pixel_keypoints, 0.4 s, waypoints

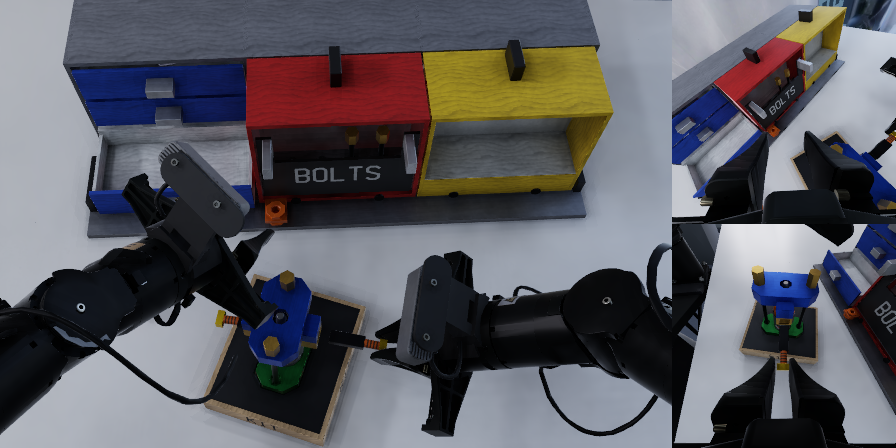R 49 114 676, -71 20 68, 18 -88 44, 14. L -82 -1 657, 47 -31 83, 71 69 -14, 38. Camera 755, 0 -48 -88

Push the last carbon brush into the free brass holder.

R659660506548702506553661502 L295594549390534555332487549
